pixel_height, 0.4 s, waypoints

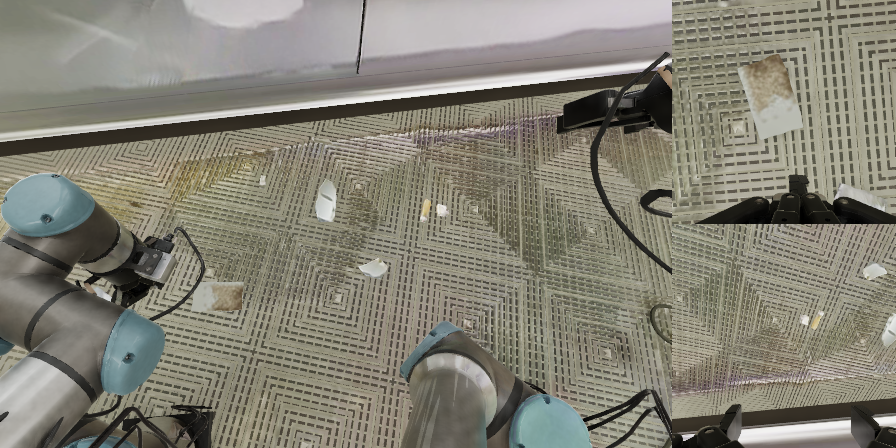R 351 369 328, -4 89 46, -100 -2 -5, 88. L -311 680 200, 0 100 0, -29 0 -96, 0. Camera 796, 3 90 43, 100 -4 0

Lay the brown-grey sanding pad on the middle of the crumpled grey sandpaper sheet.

L184284100500485500540
